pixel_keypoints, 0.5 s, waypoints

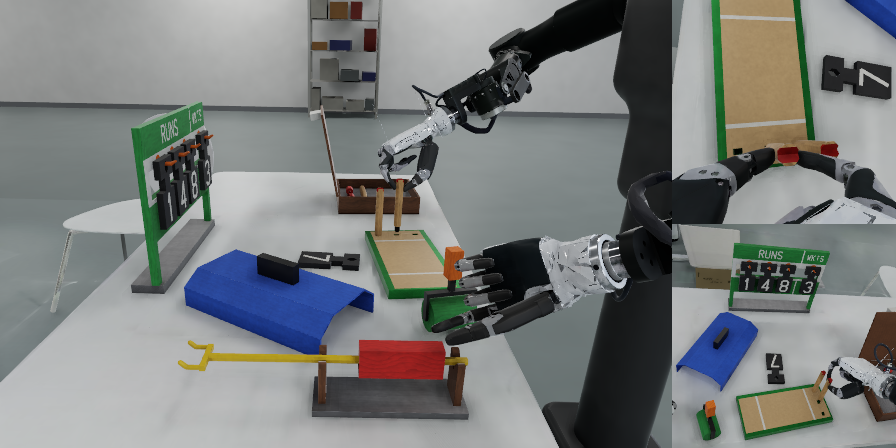R 117 -65 914, -17 98 -14, -98 -19 -7, 12, tips -1 110 195, -2 156 203, -11 117 143, -31 122 144, -48 130 145. L 117 112 517, -83 55 -4, 1 7 100, 67, tips 26 86 198, 27 178 208, 31 119 145, 49 121 142, 66 128 140. Camera 370, 1 -93 -36

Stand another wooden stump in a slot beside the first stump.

R572365506568458505557455506t500499500i500500500r500500500 L703564500602652503622671494t500501500i500499500
